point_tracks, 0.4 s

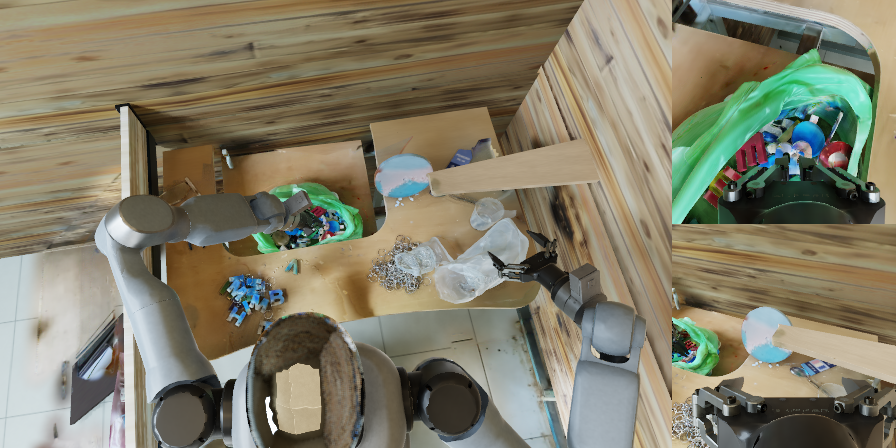R 392 40 1041, -35 -50 79, 89 -45 11, 103. L -46 1 1391, 43 10 90, 44 84 -31, 12. Camera 1345, 0 -35 -94
0: (544.3, 271.6, 0.946)
1: (484.0, 253.5, 1.034)
2: (529.2, 229.1, 1.048)
10: (301.4, 220.0, 1.283)
11: (323.3, 228.7, 1.386)
12: (318.7, 219.8, 1.396)

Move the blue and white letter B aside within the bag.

10: (302.7, 220.0, 1.289)
11: (323.5, 227.0, 1.393)
12: (320.7, 221.6, 1.399)
